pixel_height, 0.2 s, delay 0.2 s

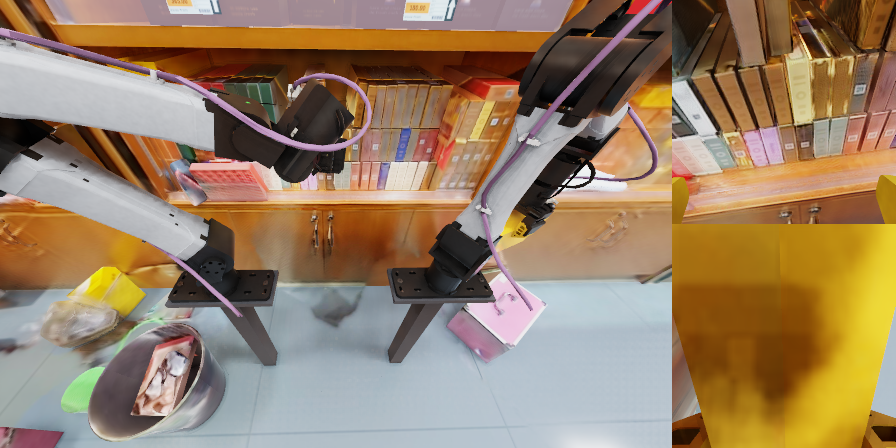R 443 387 409, -8 100 0, 43 3 -90, 50. L -50 204 458, 4 30 95, 99 9 -7, 92. Camera 928, 1 69 73, 100 -1 0

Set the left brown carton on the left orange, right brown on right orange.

R523237513500493495459 L314134742501497495501
